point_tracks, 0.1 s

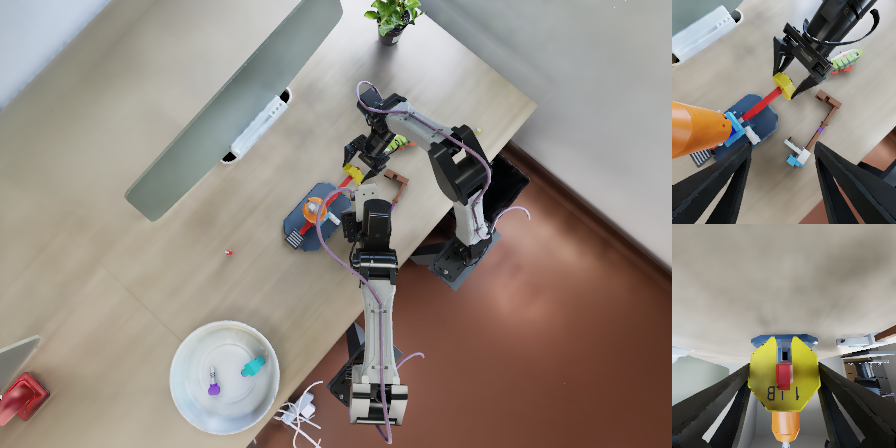R 53 -145 1133, -48 60 64, 74 67 -7, 62. L 67 -33 1002, -8 -48 87, 99 -15 1, 62. Camera 1176, 0 -10 -100
0: (378.4, 140.5, 1.056)
1: (344.1, 162.3, 1.136)
2: (366.0, 181.7, 1.130)
10: (370.6, 235.2, 0.897)
11: (379.3, 208.1, 1.002)
12: (346.7, 213.1, 1.002)

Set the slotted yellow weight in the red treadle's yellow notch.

0: (378.3, 141.0, 1.059)
1: (349.6, 167.5, 1.138)
2: (360.5, 177.2, 1.135)
10: (370.6, 235.2, 0.897)
11: (379.3, 208.2, 1.003)
12: (346.6, 213.2, 1.002)
